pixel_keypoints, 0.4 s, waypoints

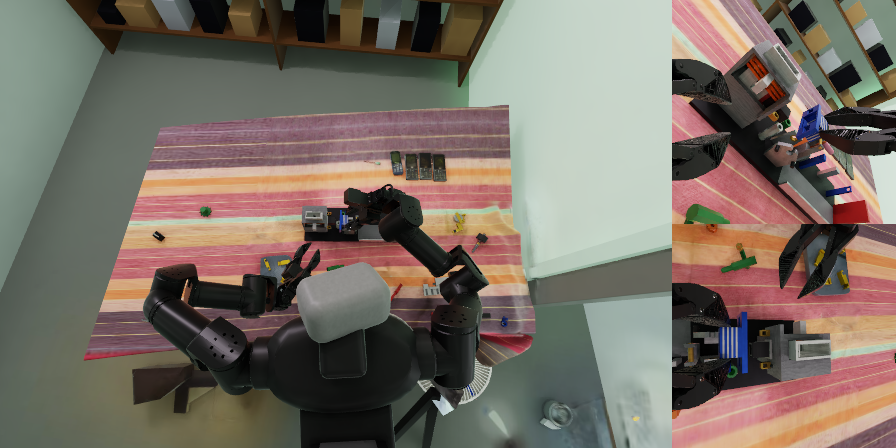R 42 -15 1194, -50 24 83, 4 -95 30, 37. L -85 91 1224, 41 -65 64, 71 67 23, 32. Camera 1286, -2 -30 -96

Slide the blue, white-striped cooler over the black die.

R528478514509495517510487508 L462571500484543501472528499
